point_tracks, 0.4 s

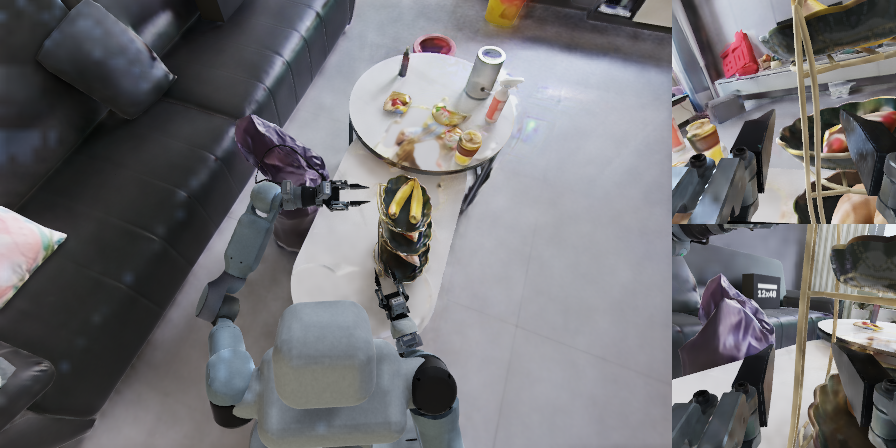R 141 138 1140, -29 -88 37, 95 -31 0, 39. L 89 -87 1105, 100 -3 -5, 2 97 -25, 42. Camera 1213, -2 -48 -87
0: (395.7, 307.2, 1.095)
1: (372.9, 272.2, 1.140)
2: (391.3, 266.2, 1.140)
10: (325.6, 196.2, 1.111)
11: (366.4, 204.7, 1.097)
12: (365.6, 184.9, 1.113)

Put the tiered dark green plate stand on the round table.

0: (389.6, 290.4, 1.106)
1: (368.8, 255.8, 1.149)
2: (383.9, 250.9, 1.149)
10: (340.1, 195.5, 1.110)
11: (381.0, 202.4, 1.097)
12: (380.3, 186.4, 1.110)
